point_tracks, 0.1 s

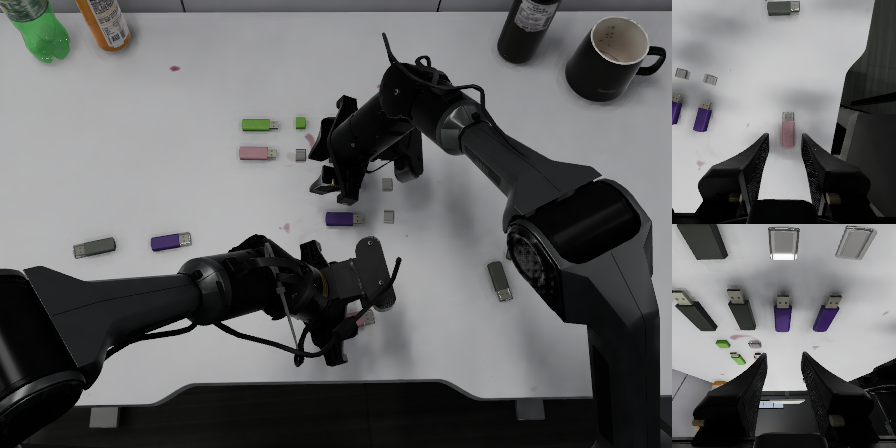R -21 -70 889, -51 33 80, 0 92 -38, 42. L 10 108 824, 33 27 90, 23 91 -35, 41. Camera 852, 2 -37 -93
0: (369.5, 132.1, 0.794)
1: (320.7, 151.3, 0.901)
2: (320.4, 192.5, 0.878)
10: (308.3, 294.0, 0.716)
11: (349.6, 334.6, 0.814)
12: (338.3, 287.9, 0.835)

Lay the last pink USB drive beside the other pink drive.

0: (364.1, 127.7, 0.787)
1: (314.4, 145.4, 0.894)
2: (313.5, 187.2, 0.871)
10: (308.1, 299.2, 0.726)
11: (347.3, 340.3, 0.823)
12: (336.7, 293.4, 0.846)
